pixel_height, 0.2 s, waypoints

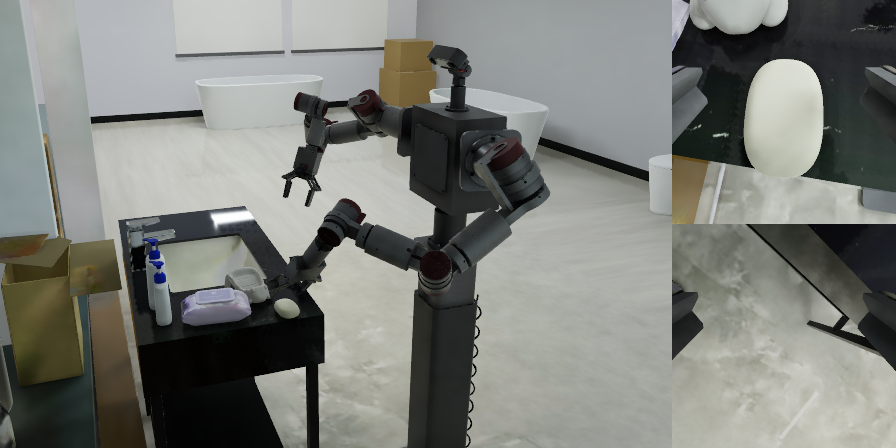R -145 731 2225, -28 95 -11, -85 -19 49, 82. L -137 793 1628, -36 72 60, 87 3 49, 82. Camera 859, 0 34 94, 100 0 0

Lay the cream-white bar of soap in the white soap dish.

R296203128500500500500 L286295055500499500500
